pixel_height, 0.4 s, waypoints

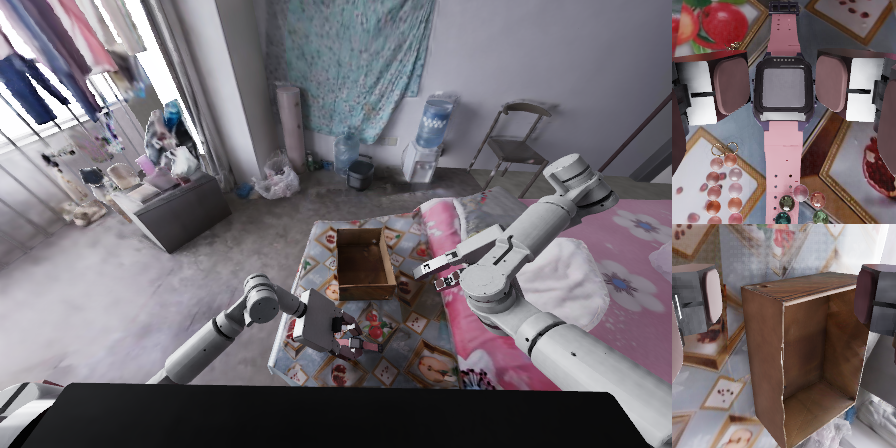R 317 662 396, -60 80 3, -80 -60 4, 101. L 81 857 261, 64 76 -7, -10 -2 -100, 41. Base. Camera 894, 0 70 71, 100 0 0

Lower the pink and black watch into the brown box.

R428281232500500500499 L371327181495506505499 B500500500
